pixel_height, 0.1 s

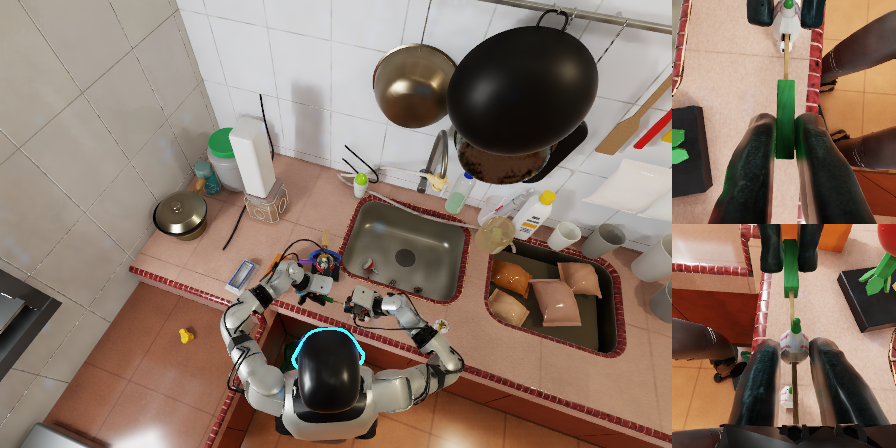R 56 1039 372, -76 59 26, 28 -6 96, 17. L -25 1035 394, 55 83 -11, -27 5 -96, 10. Camera 1131, 1 84 54, 100 -2 0

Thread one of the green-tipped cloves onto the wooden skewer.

R349305092501500501513 L323298096500500500490
